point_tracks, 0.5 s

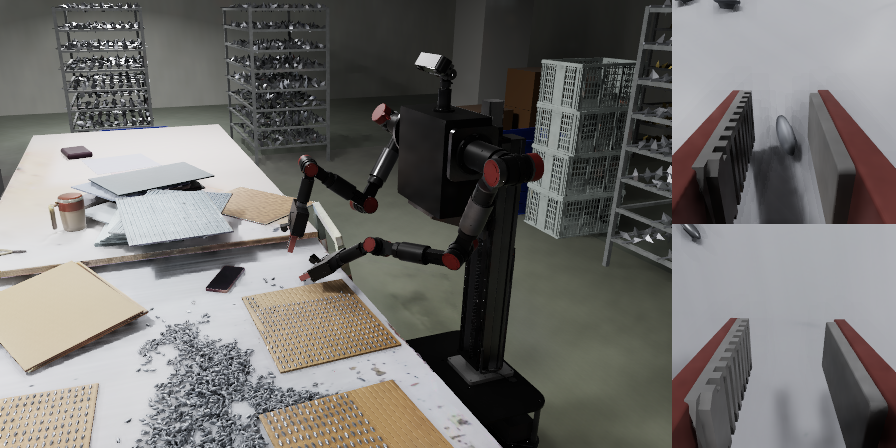R -162 82 2097, -26 91 32, -16 -36 92, 27. L -107 179 2037, -74 39 55, 45 -31 84, 20. Camera 888, 0 -94 -34
0: (298.6, 216.0, 2.059)
1: (291.0, 249.7, 2.076)
2: (289.9, 244.4, 2.118)
10: (330.7, 263.9, 1.972)
11: (307.9, 273.9, 2.054)
12: (302.1, 278.3, 2.020)

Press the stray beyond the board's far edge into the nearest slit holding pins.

0: (292.3, 224.3, 2.005)
1: (297.0, 258.9, 2.031)
2: (290.6, 254.2, 2.068)
10: (336.9, 262.2, 1.868)
11: (311.8, 274.5, 1.945)
12: (306.6, 279.4, 1.911)
